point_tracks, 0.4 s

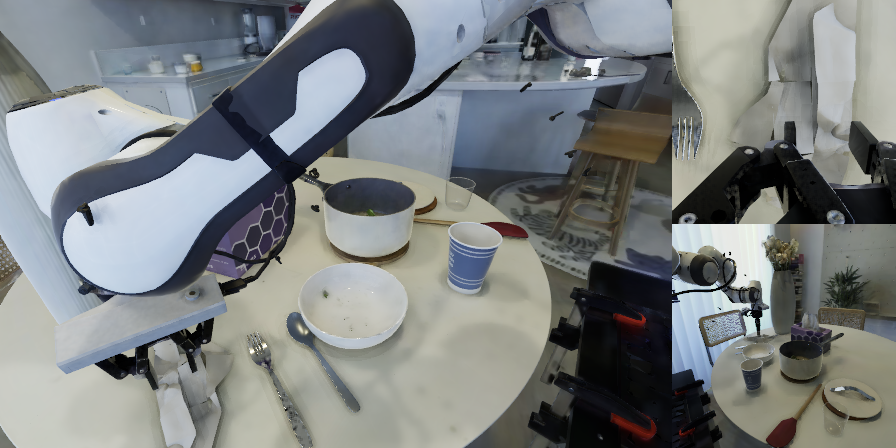R -216 193 447, 3 86 50, -86 27 -42, 41. Camera 435, -2 -87 -50
0: (144.7, 301.9, 0.386)
1: (196.8, 359.5, 0.459)
2: (147.7, 380.5, 0.434)

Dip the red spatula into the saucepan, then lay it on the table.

0: (143.8, 300.3, 0.384)
1: (195.7, 359.0, 0.457)
2: (146.9, 379.9, 0.431)
